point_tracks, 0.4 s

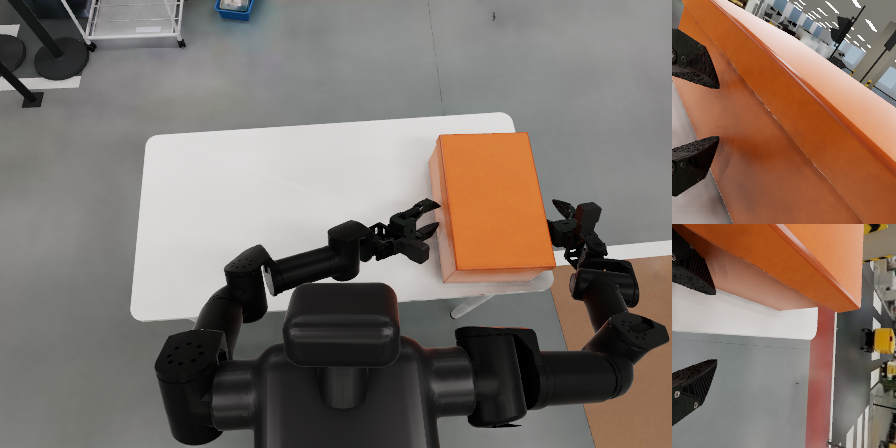R 601 -63 1282, -14 -61 78, 99 -15 6, 68. L 290 -28 1247, 79 -32 52, 4 88 48, 53. Camera 1218, 0 -36 -93
0: (562.8, 228.0, 1.188)
1: (526.2, 204.8, 1.279)
2: (555.0, 200.5, 1.284)
10: (407.7, 227.8, 1.184)
11: (436.4, 225.3, 1.264)
12: (438.4, 202.8, 1.229)

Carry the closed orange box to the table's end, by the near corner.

0: (579.3, 227.4, 1.165)
1: (536.7, 204.3, 1.255)
2: (574.7, 198.7, 1.261)
10: (399.8, 229.5, 1.177)
11: (429.3, 233.2, 1.265)
12: (432.1, 198.1, 1.211)
